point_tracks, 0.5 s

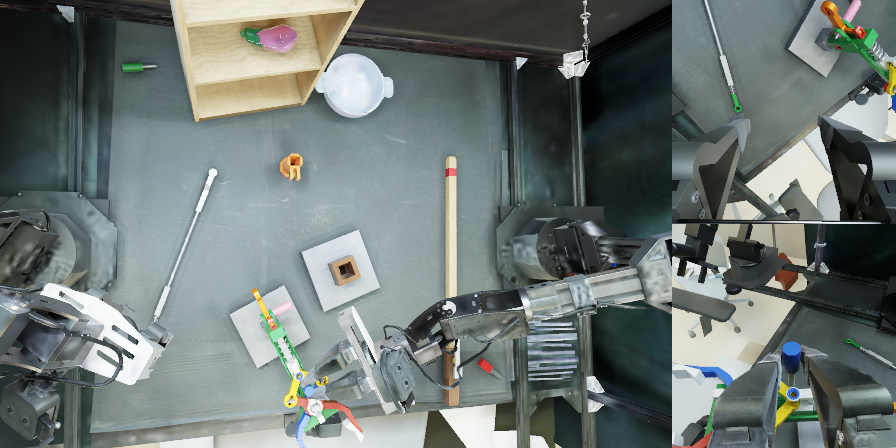R -36 231 632, -89 45 1, -45 -89 -6, 12. L -243 133 575, 12 25 96, 88 43 -22, 55. Camera 850, 26 -7 -96
0: (386.8, 349.6, 0.631)
1: (316.0, 397.2, 0.633)
2: (305.7, 377.4, 0.631)
10: (84.8, 324.1, 0.459)
11: (169.8, 342.0, 0.566)
12: (124.1, 313.8, 0.583)

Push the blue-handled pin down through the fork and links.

0: (384.5, 347.5, 0.639)
1: (312.6, 390.5, 0.642)
2: (306.3, 378.1, 0.641)
10: (84.7, 324.1, 0.459)
11: (170.1, 342.2, 0.566)
12: (123.9, 313.7, 0.583)
